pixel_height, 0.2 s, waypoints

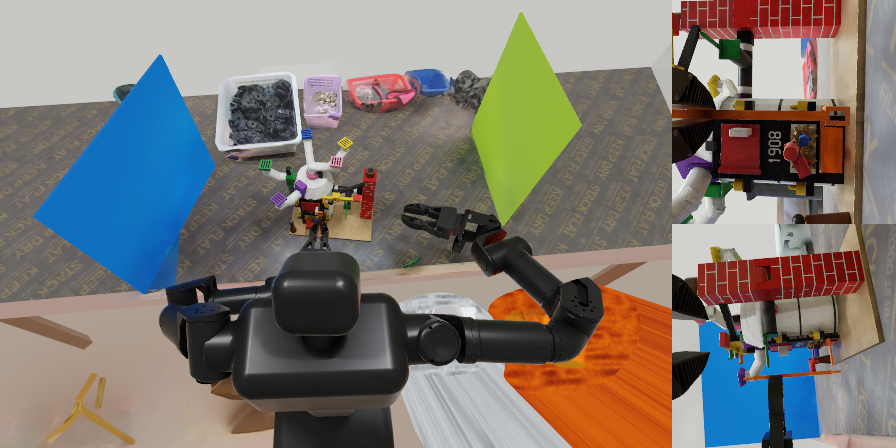R 202 973 583, -93 13 34, -35 -8 -93, 26. L -61 1030 575, 10 3 99, -99 1 10, 8. Camera 1178, -1 87 49, 100 1 0

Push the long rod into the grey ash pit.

R406214204500500500501 L322225149500501499492
